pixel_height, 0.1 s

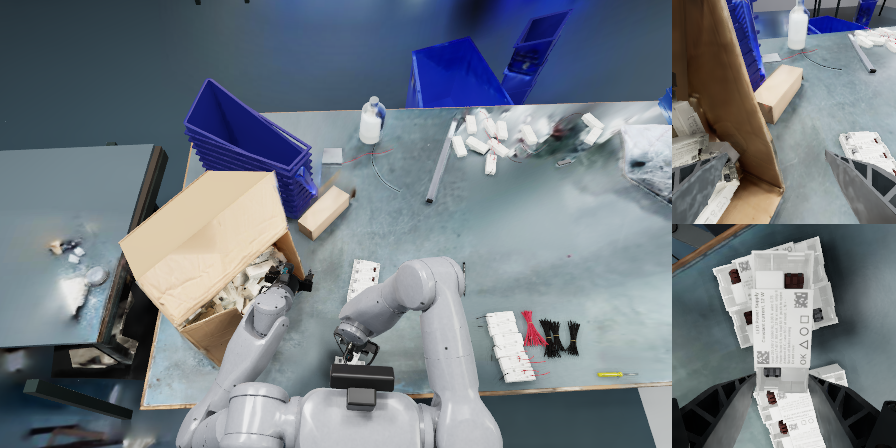R 53 1299 347, -1 100 -1, -89 0 45, 37. L -129 1149 552, 18 56 81, 98 1 -22, 78. Camera 1358, -1 85 53, 100 1 0

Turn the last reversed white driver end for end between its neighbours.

R351347060502450498487
